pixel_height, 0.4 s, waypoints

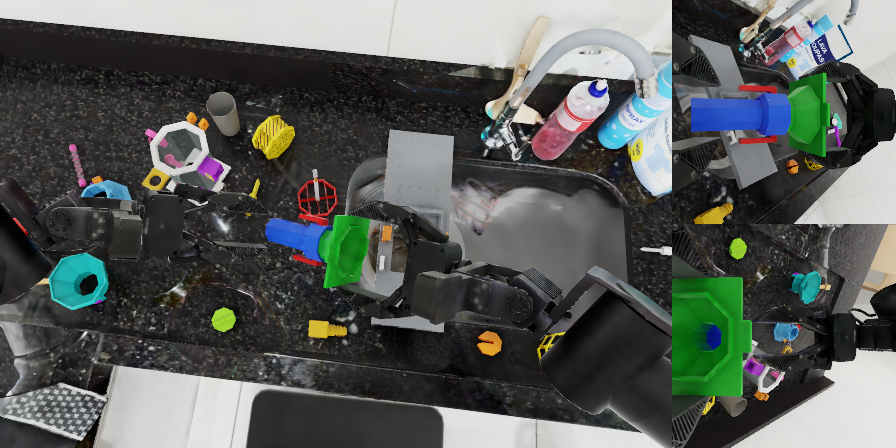R 6 659 178, -82 45 36, 16 -42 89, 96. L -107 685 213, 91 42 6, -14 43 -89, 47. Camera 884, 0 95 31, 100 0 0

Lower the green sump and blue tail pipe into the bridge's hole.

R340248225500500500485 L252229203501500501502
